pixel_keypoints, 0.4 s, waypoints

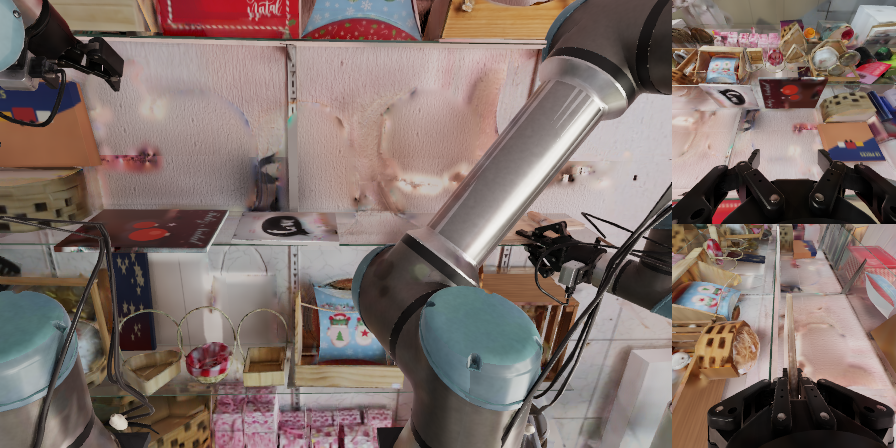R 423 30 965, -55 -34 76, 4 -92 -38, 14. L -389 -218 666, -6 20 98, -100 -2 -5, 88. Camera 418, 2 -93 -38

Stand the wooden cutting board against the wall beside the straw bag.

R769428342709448370706433381
